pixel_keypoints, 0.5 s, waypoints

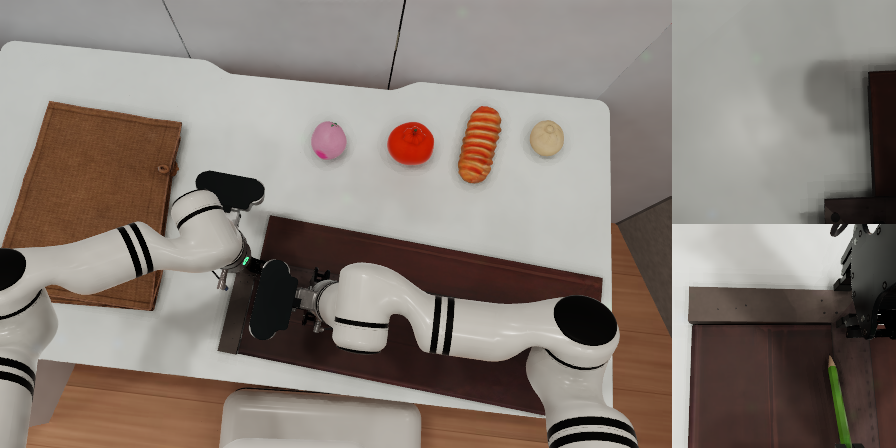R -41 116 896, -19 7 98, 22 -97 11, 6. L -158 79 958, -1 24 97, 98 19 -4, 32. Camera 971, 0 -24 -97

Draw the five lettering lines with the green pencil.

R495615500481617501484599500 L397549500415569501405566499
